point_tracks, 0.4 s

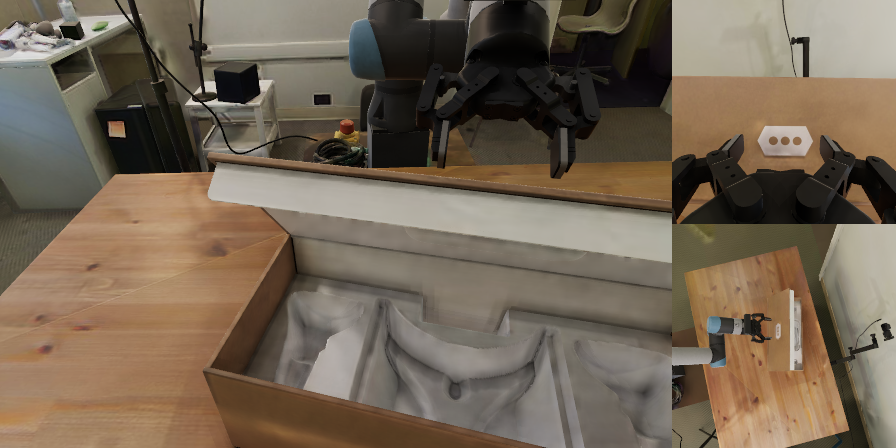R 136 -52 342, -22 88 -41, -96 -12 24, 85. Camera 411, -5 -81 -59
0: (505.5, 58.8, 0.392)
1: (567.8, 167.7, 0.330)
2: (434.5, 156.6, 0.355)

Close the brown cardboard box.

0: (508.8, 44.5, 0.373)
1: (575.7, 157.0, 0.310)
2: (434.1, 146.1, 0.336)
